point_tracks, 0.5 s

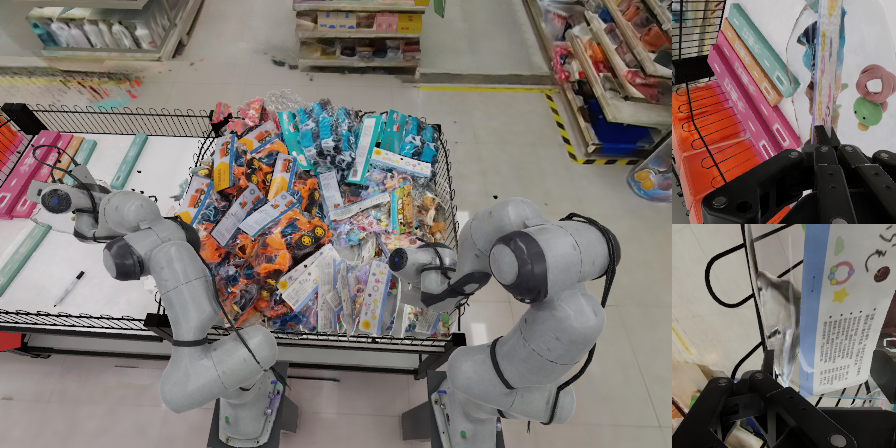R 372 213 1258, 60 34 72, -74 -9 66, 74. L -946 -102 1310, -51 -12 85, 35 87 34, 1. Camera 1343, -1 -51 -86
0: (430.4, 278.2, 1.171)
1: (458.5, 289.3, 1.226)
2: (432.4, 283.7, 1.289)
10: (65.9, 197.3, 1.208)
11: (71.3, 197.9, 1.314)
12: (67.7, 192.5, 1.306)

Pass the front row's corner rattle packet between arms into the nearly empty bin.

0: (430.3, 278.2, 1.171)
1: (458.4, 289.3, 1.226)
2: (432.4, 283.7, 1.289)
10: (68.7, 201.1, 1.223)
11: (72.7, 201.5, 1.326)
12: (69.5, 196.4, 1.320)
